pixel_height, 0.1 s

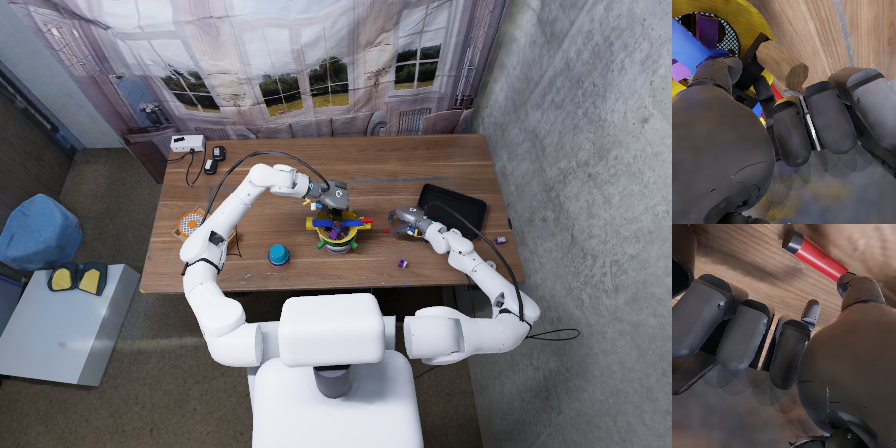R 209 1290 650, -29 96 0, 8 2 -100, 27, tips -49 -149 230, -48 -184 232, -17 -148 130, 6 -146 128, 25 -145 122. L -12 1137 639, -10 91 40, 97 -1 26, 15, tips -74 153 217, -76 177 217, -37 148 124, -17 150 123, 3 155 118. Camera 1335, -1 89 46, 100 1 0

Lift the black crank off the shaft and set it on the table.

R391227045500500500502t500499500i500500500 L336209207501500500485i500500500
